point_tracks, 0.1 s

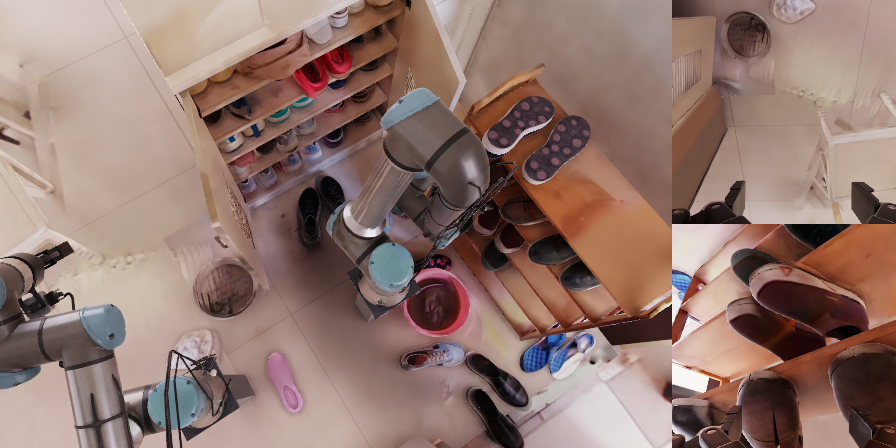R 459 -90 1423, 80 22 56, 7 -96 28, 87. L -620 76 1017, -24 -12 96, -86 49 -16, 87. Camera 1979, 0 -30 -95
0: (464.1, 183.1, 1.356)
1: (490.9, 210.9, 1.408)
2: (490.1, 177.1, 1.438)
10: (22.2, 272.0, 0.902)
11: (19.9, 272.6, 1.009)
12: (67.9, 247.5, 1.026)

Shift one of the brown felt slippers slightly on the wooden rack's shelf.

0: (443.4, 169.6, 1.356)
1: (471.0, 199.6, 1.403)
2: (472.0, 166.1, 1.435)
10: (22.2, 272.0, 0.902)
11: (19.8, 272.6, 1.009)
12: (68.0, 247.5, 1.026)
